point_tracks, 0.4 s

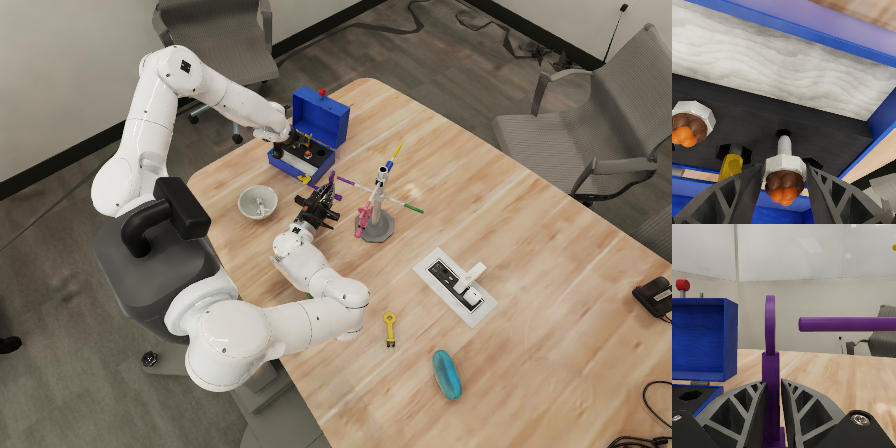R -17 -114 1240, 46 -78 41, 89 40 -24, 10. L -148 -288 1397, 16 3 99, -96 -25 16, 26. Camera 1146, 0 -51 -86
0: (311.4, 217.3, 1.191)
1: (326.1, 185.4, 1.244)
2: (334.6, 189.0, 1.237)
10: (283.8, 132.8, 1.279)
11: (287.4, 140.0, 1.401)
12: (299.7, 142.9, 1.394)

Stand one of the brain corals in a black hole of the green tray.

0: (311.5, 217.3, 1.190)
1: (327.3, 185.8, 1.243)
2: (333.8, 188.5, 1.237)
10: (283.4, 131.0, 1.271)
11: (287.9, 138.7, 1.393)
12: (298.6, 141.2, 1.386)
